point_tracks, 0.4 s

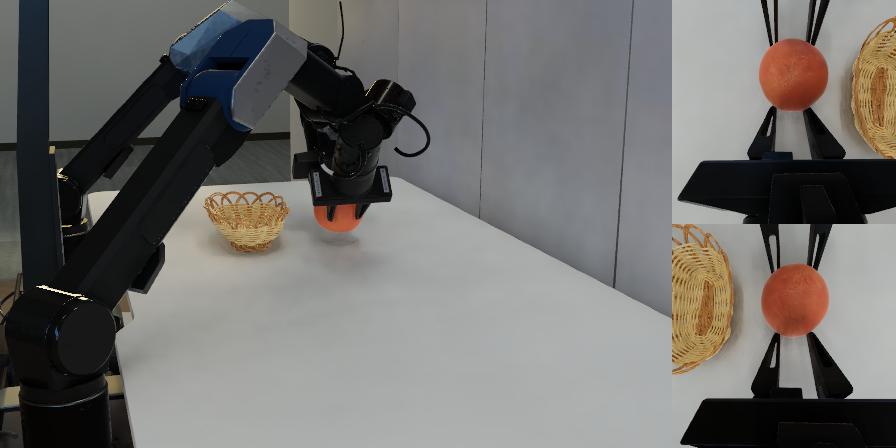R 12 -16 1367, -10 50 86, 99 -6 15, 36. L -1 -28 1447, 15 87 -48, -98 7 -17, 37. Camera 349, 0 -97 -23
0: (354.4, 166.1, 1.264)
1: (325.3, 214.2, 1.363)
2: (364.1, 211.7, 1.372)
10: (324.1, 139.2, 1.504)
11: (316.6, 206.7, 1.442)
12: (354.0, 204.0, 1.452)

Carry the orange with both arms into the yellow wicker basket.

0: (354.4, 163.5, 1.262)
1: (325.5, 210.7, 1.362)
2: (364.2, 207.9, 1.370)
10: (324.3, 137.9, 1.497)
11: (317.0, 204.7, 1.433)
12: (354.0, 201.8, 1.441)
